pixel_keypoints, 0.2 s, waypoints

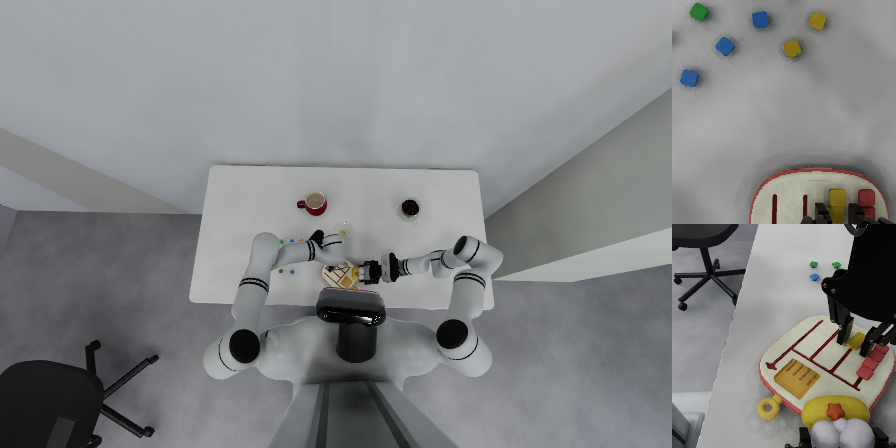R 108 194 1238, -70 21 68, 1 -95 31, 52. L -1 160 1242, 3 30 95, 66 -72 21, 21. Camera 1264, 0 -30 -95

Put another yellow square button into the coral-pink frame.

R552568500527585501527562498 L495548482500553483495562484
